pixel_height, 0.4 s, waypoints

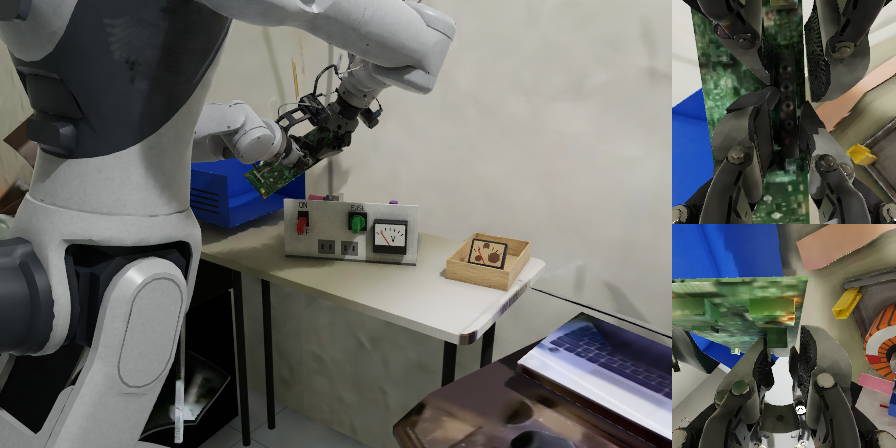R -33 268 1286, -46 83 32, 61 56 -56, 22. L -63 279 1269, 43 38 82, 59 57 -57, 13. Camera 445, 0 32 95, 100 0 0

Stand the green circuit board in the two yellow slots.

R321152177500501500506 L308159165500500500487
